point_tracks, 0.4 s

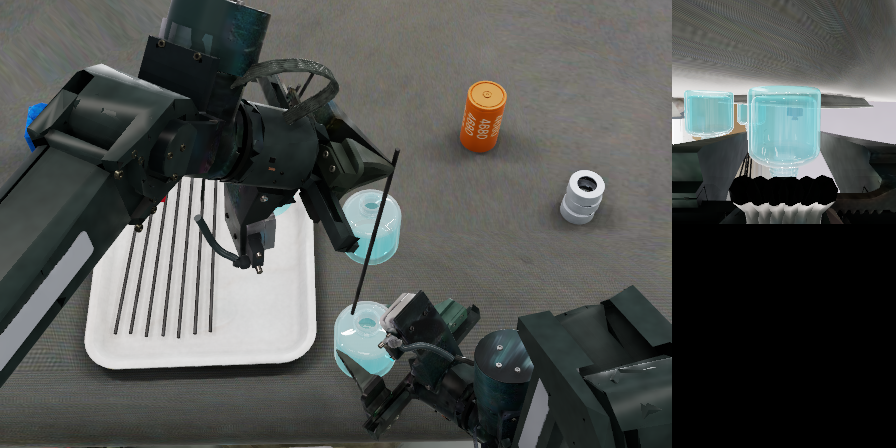R 33 116 919, -72 -39 57, -66 64 -39, 68. L 35 -44 678, 74 9 67, 36 78 -51, 2. Camera 879, 0 -55 -83
0: (460.1, 393.0, 0.850)
1: (394.3, 306.9, 0.936)
2: (340.4, 365.0, 0.901)
10: (256.2, 143.0, 0.598)
11: (386.4, 177.6, 0.672)
12: (375.3, 156.2, 0.683)

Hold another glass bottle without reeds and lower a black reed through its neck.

0: (460.2, 396.8, 0.852)
1: (391.6, 317.1, 0.938)
2: (345.6, 365.6, 0.908)
10: (283.0, 146.5, 0.610)
11: (407.7, 179.0, 0.685)
12: (397.6, 159.8, 0.695)
